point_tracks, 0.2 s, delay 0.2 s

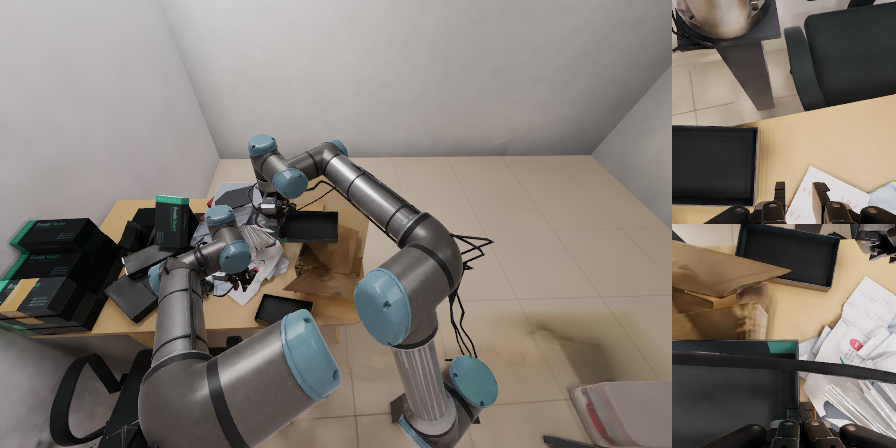R -194 -6 918, -1 64 77, -100 0 -1, 3. L -327 215 907, -4 77 63, -99 -13 9, 24. Camera 987, 1 -64 -77
0: (274.5, 197.3, 0.826)
1: (283.6, 222.2, 0.918)
2: (277.1, 222.2, 0.918)
10: (233.8, 263.0, 0.831)
11: (234.7, 285.7, 0.909)
12: (247.0, 287.6, 0.905)

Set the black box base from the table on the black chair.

0: (274.4, 197.3, 0.826)
1: (283.2, 222.2, 0.918)
2: (277.4, 222.2, 0.918)
10: (242.8, 265.6, 0.843)
11: (242.8, 288.3, 0.919)
12: (254.8, 290.3, 0.915)
